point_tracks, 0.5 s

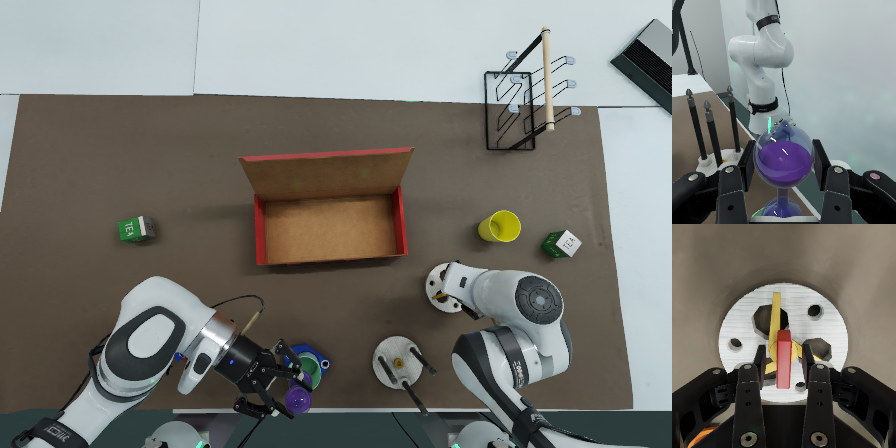R 291 160 841, -4 14 99, -40 -91 12, 35. L -69 324 621, 79 61 10, -59 79 -17, 53. Camera 882, 2 -15 -99
0: (474.0, 290.6, 0.722)
1: (457.7, 298.4, 0.838)
2: (447.9, 277.9, 0.844)
10: (245.3, 363.2, 0.609)
11: (286.4, 417.6, 0.615)
12: (310.4, 382.9, 0.627)

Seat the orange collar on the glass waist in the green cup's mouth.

0: (503.2, 295.2, 0.653)
1: (480.4, 307.9, 0.767)
2: (469.4, 276.0, 0.776)
10: (245.3, 363.0, 0.609)
11: (293.2, 407.5, 0.619)
12: (303.7, 392.2, 0.624)
